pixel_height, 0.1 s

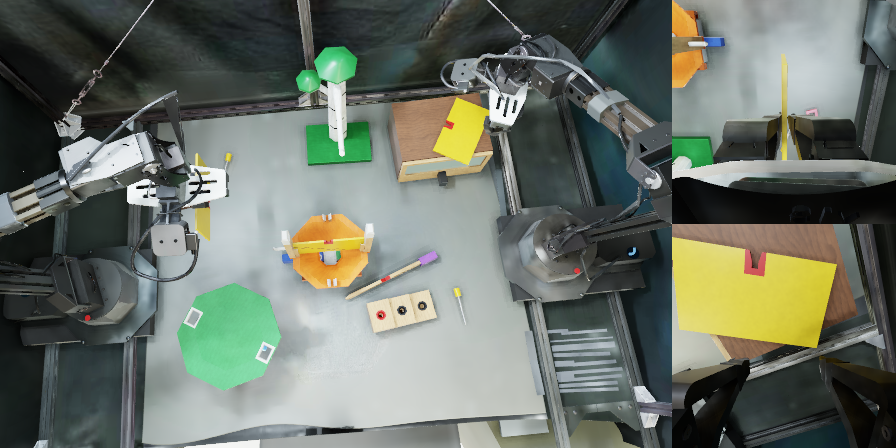R 320 881 492, -1 100 1, 29 0 96, 61. L -251 765 268, -2 100 1, -100 -2 -8, 4. Camera 1019, -1 96 28, 100 1 0

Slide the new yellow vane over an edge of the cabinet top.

R495123131499507501501 L198202253500500500496
